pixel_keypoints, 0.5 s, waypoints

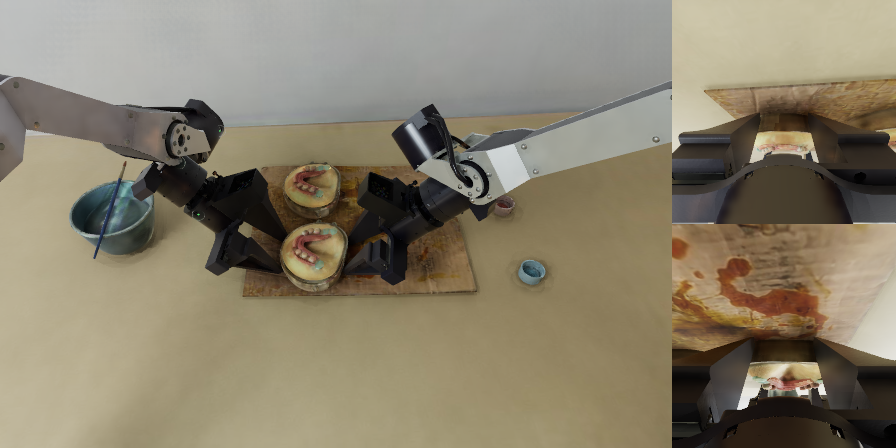R 22 42 645, -66 46 59, -11 72 -68, 52. L -79 39 647, 67 56 49, 10 -72 69, 53. Camera 515, -1 -68 -73

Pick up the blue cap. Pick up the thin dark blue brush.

R618452455546489460543544463 L340426438415481452413521476
